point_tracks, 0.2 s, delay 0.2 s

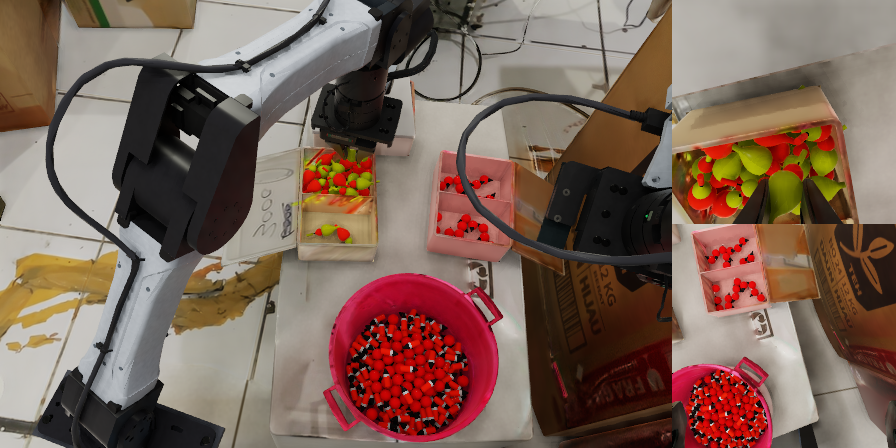R 235 10 468, 10 5 99, 94 32 -11, 98. L 23 -99 751, -3 44 90, 97 24 -8, 17. Camera 713, 4 -44 -90
0: (689.4, 231.1, 0.349)
1: (544.8, 214.1, 0.474)
2: (683.9, 258.7, 0.461)
10: (359.3, 94.4, 0.643)
11: (366.0, 154.6, 0.749)
12: (339.9, 148.4, 0.752)

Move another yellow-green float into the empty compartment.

0: (689.5, 231.0, 0.349)
1: (544.9, 214.0, 0.474)
2: (684.1, 258.6, 0.461)
10: (358.5, 144.0, 0.600)
11: (366.4, 195.9, 0.709)
12: (341.4, 195.7, 0.709)
